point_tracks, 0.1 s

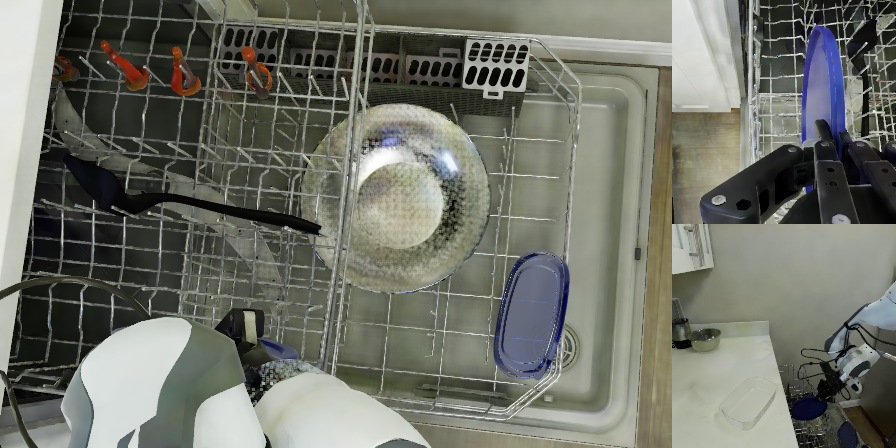R -111 126 802, -42 -7 90, 12 -99 -2, 8. Camera 697, -13 -13 -98
0: (257.7, 397.2, 0.693)
1: (210.3, 379.5, 0.802)
2: (213.8, 349.1, 0.802)

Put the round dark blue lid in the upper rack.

0: (243.2, 387.9, 0.733)
1: (200.5, 368.8, 0.842)
2: (202.3, 347.6, 0.841)
